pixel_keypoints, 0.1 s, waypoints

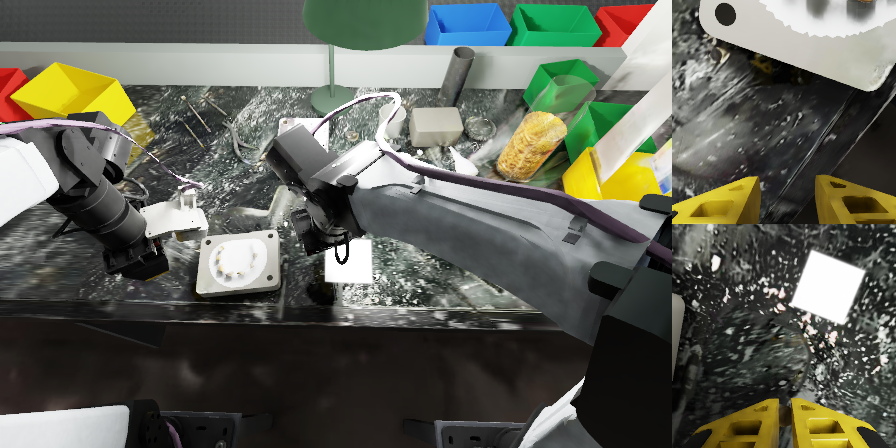R -19 16 541, -12 21 97, 93 -31 18, 5. L -284 55 506, 0 51 86, 46 76 -45, 25. Camera 559, -1 -49 -87

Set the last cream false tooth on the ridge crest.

R454490475452513484464509481 L234490480291569483287530488
